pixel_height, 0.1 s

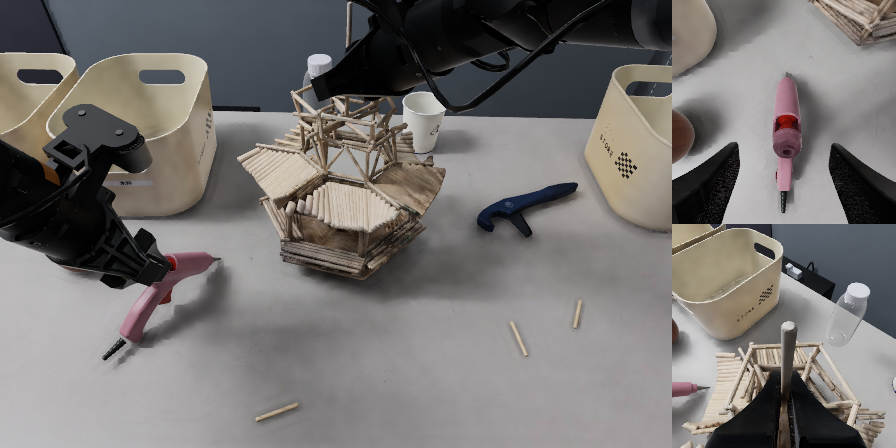R 12 227 441, -55 59 60, 75 2 66, 5. L -203 344 301, 19 89 42, 85 7 -53, 64. Camera 463, 1 71 71, 100 -1 0

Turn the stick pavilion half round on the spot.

R346076238504512499495 L132252119500500500501
